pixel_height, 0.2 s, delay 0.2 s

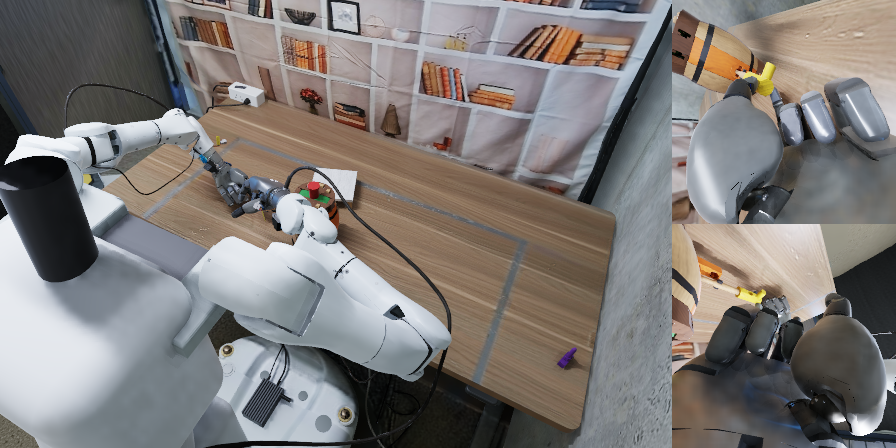R -243 795 795, -58 81 5, -13 -3 -99, 47, tips -66 -135 233, -63 -194 232, -28 -136 138, -7 -141 132, 7 -152 120. L -226 899 923, 57 -1 -82, 0 100 -1, 19, tips -62 152 219, -63 183 219, -32 148 125, -15 158 120, 5 162 111. Camera 965, 0 73 68, 100 0 0

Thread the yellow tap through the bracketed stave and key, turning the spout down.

R241208171500500500503t500500500i500501500m500500500 L260203066501501501481t500500500i500500500m500500500l500500500
